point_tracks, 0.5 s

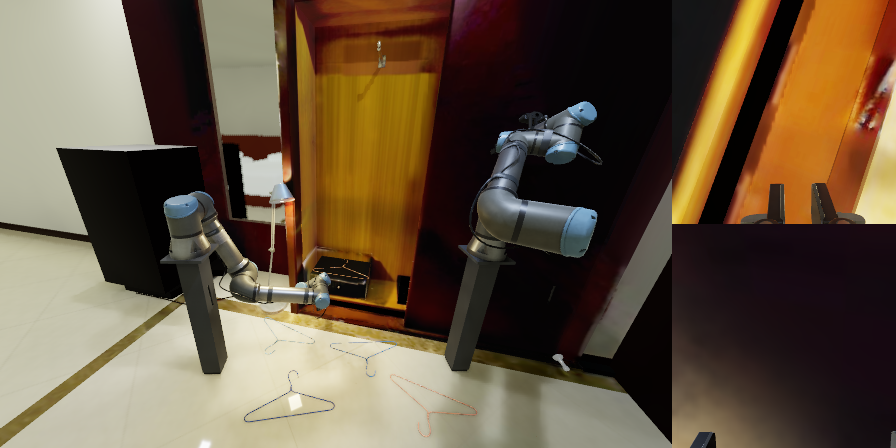R 723 -310 1073, -21 12 97, 98 1 21, 87. L -82 509 1562, 37 51 78, 14 80 -59, 17. Camera 1168, 2 -93 -35
0: (526.3, 141.4, 0.957)
1: (489.7, 152.7, 1.062)
2: (510.0, 154.5, 1.085)
10: (315.0, 298.2, 1.468)
11: (323.5, 306.2, 1.551)
12: (322.9, 300.5, 1.572)

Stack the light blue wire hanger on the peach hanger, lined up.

10: (299.0, 304.2, 1.438)
11: (299.5, 321.2, 1.475)
12: (302.8, 316.8, 1.505)
